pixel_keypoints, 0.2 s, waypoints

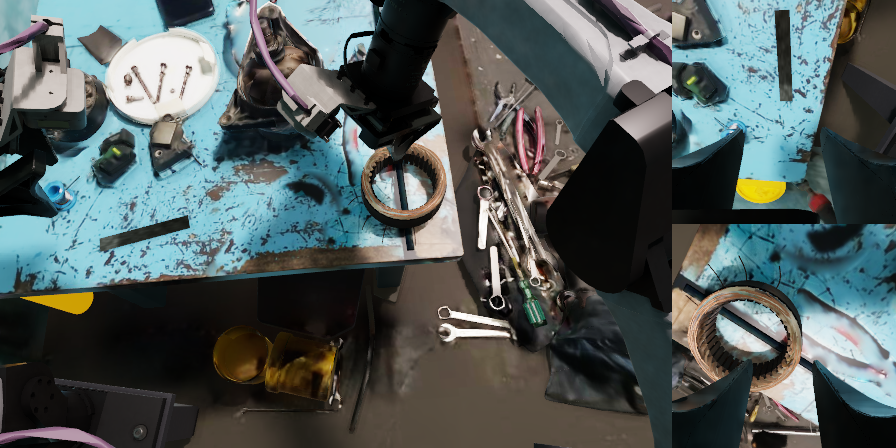R 54 -97 547, -26 61 75, -61 -70 37, 45. L -286 -43 470, 47 25 85, 22 90 -38, 57. Camera 562, -6 -36 -93

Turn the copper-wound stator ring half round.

R620197385587384410547314416 L103361499214491498215386502
